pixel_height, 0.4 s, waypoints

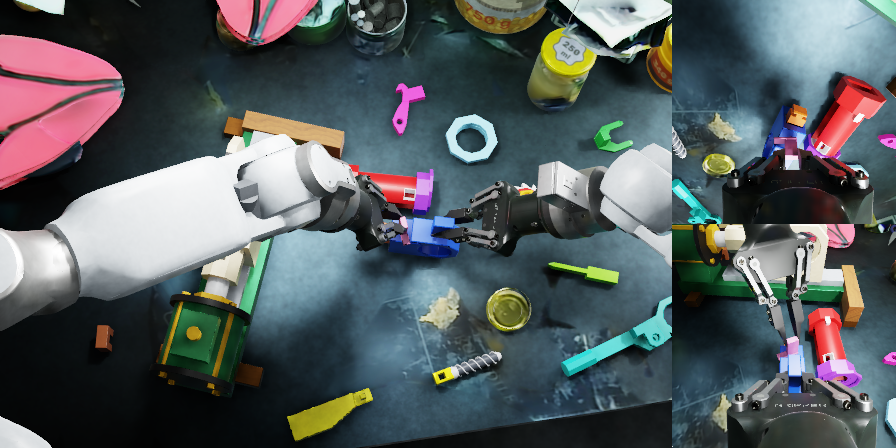R 134 1202 381, -71 70 9, 13 1 99, 14. L 83 1196 386, 48 87 14, -26 -1 97, 15. Camera 1278, 0 95 31, 100 0 0

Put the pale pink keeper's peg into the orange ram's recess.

R439230077500500500486 L400227083499464500485
